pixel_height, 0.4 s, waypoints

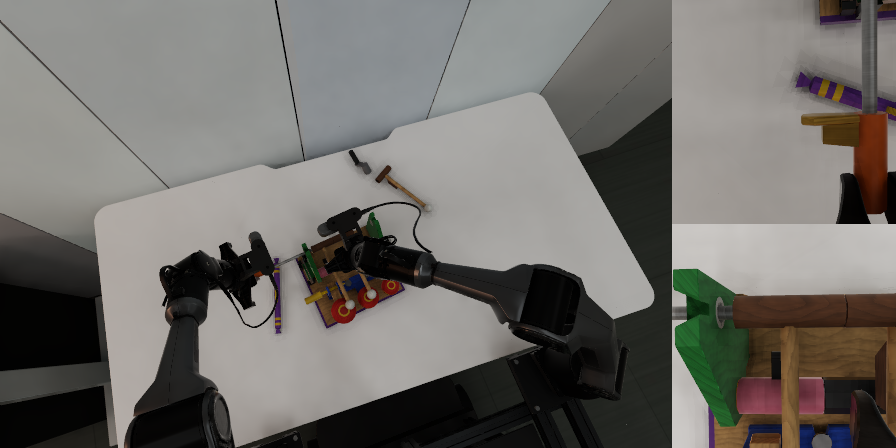R 37 806 190, -13 95 27, 90 0 43, 31. L -187 813 138, 21 97 15, 42 5 -90, 15. Camera 916, 0 95 31, 100 0 0

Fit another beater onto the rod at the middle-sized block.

R353253123499501500501 L250278101500499499485
